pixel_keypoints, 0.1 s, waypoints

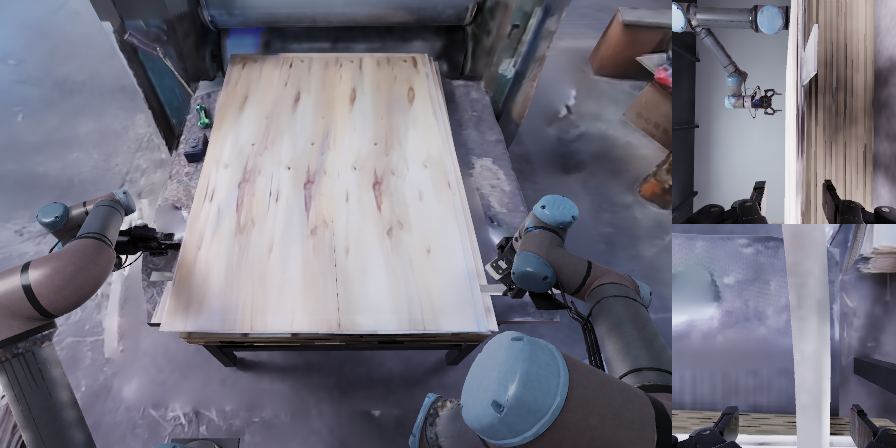R 442 148 980, 1 56 83, 0 83 -56, 88. L -478 53 1077, 100 -1 0, 1 56 83, 49. Camera 1016, -1 -56 -83

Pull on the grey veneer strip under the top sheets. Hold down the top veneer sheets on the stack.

R677558529655565523664614529 L310527500354535497347519503
